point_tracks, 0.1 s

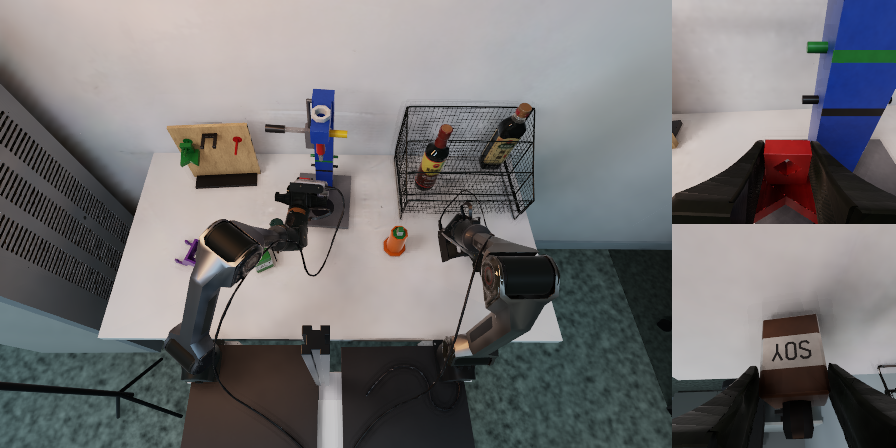R 405 90 968, 59 34 73, -3 -90 44, 51. L -90 -119 1041, 7 -70 71, 100 10 0, 30. Camera 965, 2 -46 -89
0: (473.0, 244.2, 0.880)
1: (489.7, 270.1, 0.952)
2: (484.0, 245.5, 0.983)
10: (298.7, 210.7, 0.956)
11: (313.3, 183.5, 1.041)
12: (296.2, 181.8, 1.041)

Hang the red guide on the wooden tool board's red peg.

0: (472.3, 242.2, 0.862)
1: (489.0, 265.5, 0.939)
2: (483.0, 241.9, 0.966)
10: (287.8, 206.8, 0.937)
11: (300.7, 179.2, 1.023)
12: (288.2, 178.2, 1.023)
